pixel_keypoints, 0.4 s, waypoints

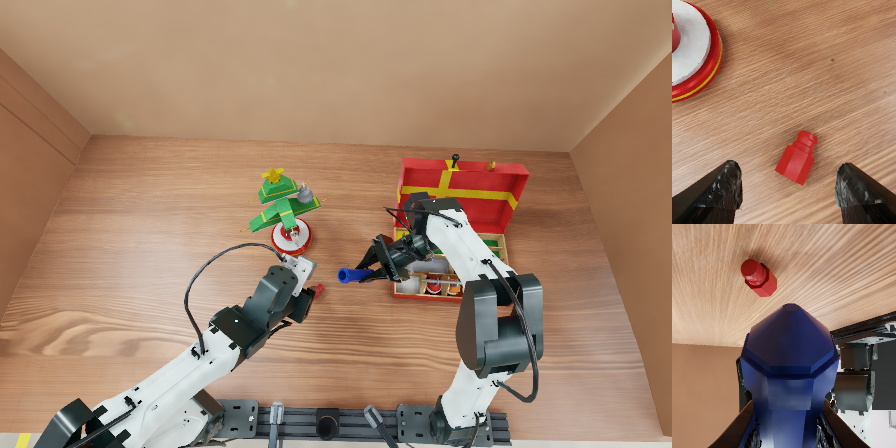R 59 112 759, -78 49 39, 32 85 -42, 27. L -75 142 778, 36 -18 92, 88 40 -27, 41. Camera 862, -1 -45 -89

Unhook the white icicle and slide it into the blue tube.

R573538501526567493528580508 L456580415475548447451551427
